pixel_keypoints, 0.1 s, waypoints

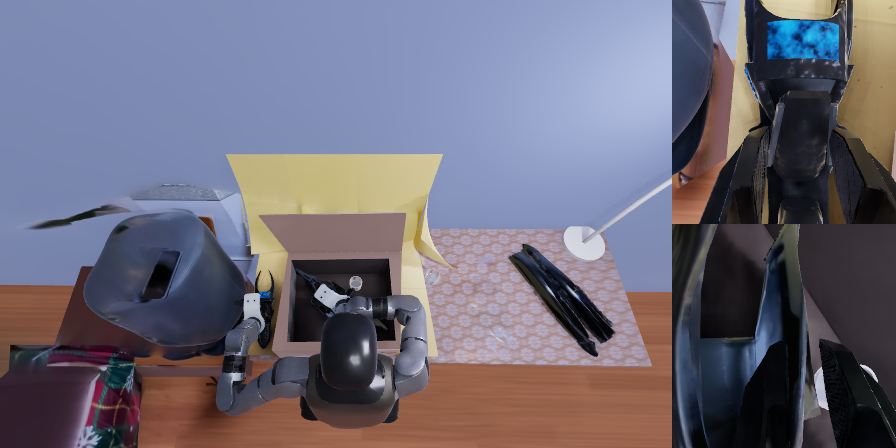R 0 217 1194, -19 -30 93, 56 -82 -15, 16. L -241 284 1198, 6 -12 99, 99 -10 -7, 32. Camera 1219, -2 -47 -88

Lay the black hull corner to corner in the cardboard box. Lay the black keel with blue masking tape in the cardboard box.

R506629505498604504501597506 L417650500430629501425629499
